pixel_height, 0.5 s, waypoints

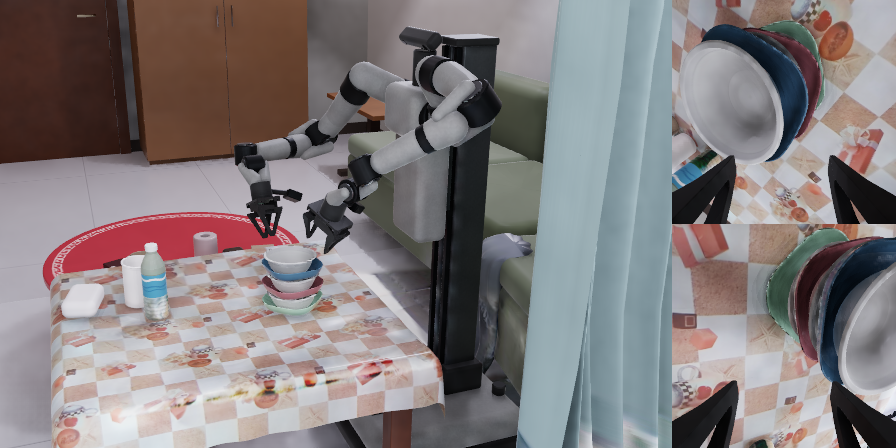R -181 705 1864, 17 91 -38, 41 -42 -81, 59. L -42 667 1699, -33 90 28, 69 44 -58, 59. Camera 873, 0 34 94, 100 0 0

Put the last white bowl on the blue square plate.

done
